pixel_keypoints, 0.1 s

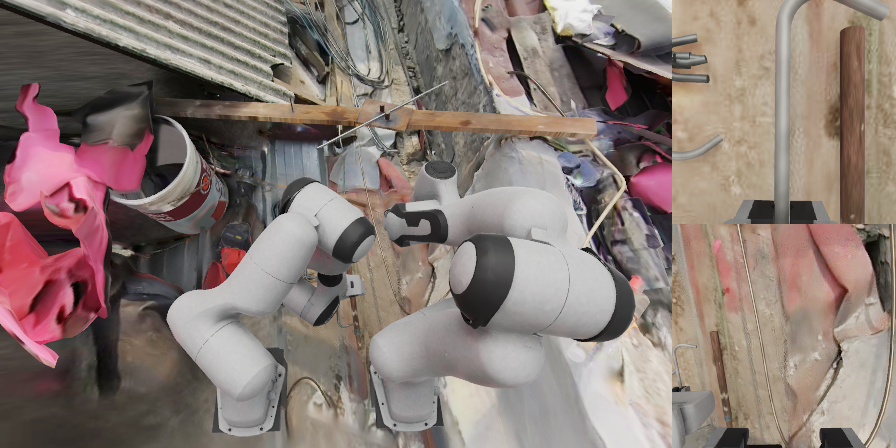R 230 24 1082, -1 52 86, 100 -2 2, 34. L -1 247 1303, 5 38 92, 99 -11 -1, 7. Camera 1216, 1 -52 -86

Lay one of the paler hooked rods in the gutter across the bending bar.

R588478500569513500590512500 L499605534502614531498615531
